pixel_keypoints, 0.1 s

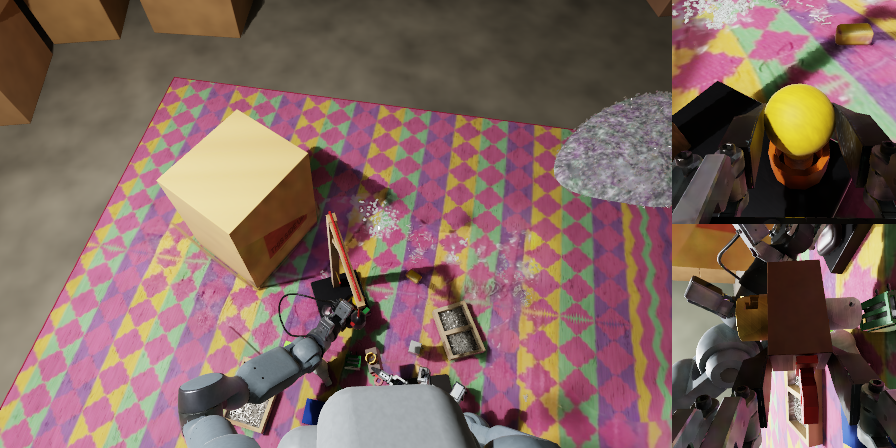R 117 423 1245, -76 -33 56, 36 51 78, 36. L 76 252 1452, 56 -42 71, 78 55 -30, 41. Camera 1476, -2 -48 -88

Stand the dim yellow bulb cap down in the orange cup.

R576754500539718512541721489 L503643500533624497512601503
